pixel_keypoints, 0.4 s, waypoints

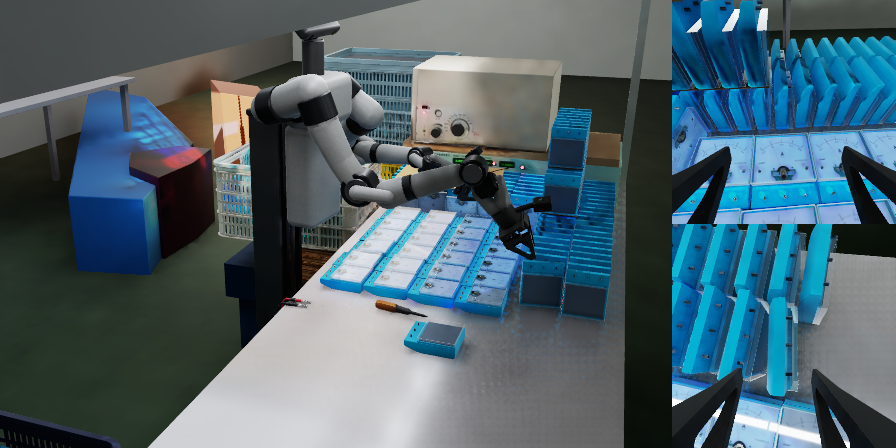R 474 63 1836, 61 75 26, -18 46 -87, 56. L 446 -88 2196, 85 47 -22, -40 31 -86, 89. Base. Camera 835, 0 -94 -34

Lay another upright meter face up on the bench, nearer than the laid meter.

R671497504697542500699561507 L616427500648463500656447500 B500500500
